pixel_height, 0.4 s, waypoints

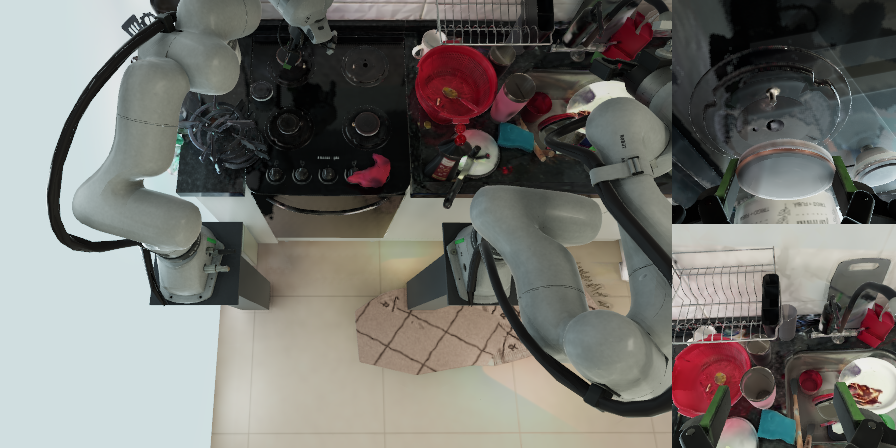R 622 788 600, 0 55 84, 100 1 0, 90. L -144 1175 886, -39 92 -6, -10 -11 -99, 80. Camera 1227, 1 96 27, 100 -1 0

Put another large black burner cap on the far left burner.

L289055055500503498460
